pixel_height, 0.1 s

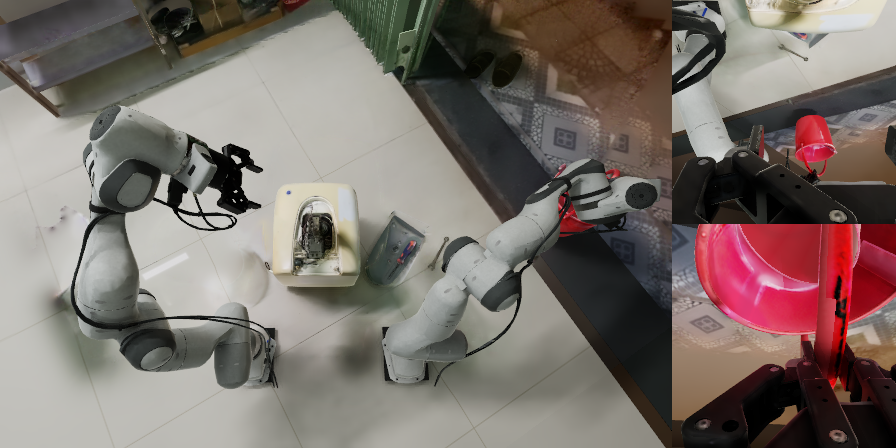R 935 1104 497, 43 80 43, -70 -1 72, 20. L -158 796 342, 61 79 1, -1 0 100, 87. Camera 1564, 2 95 31, 100 -3 0

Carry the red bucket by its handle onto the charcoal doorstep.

R609189419500512498480 L260189767500500500501
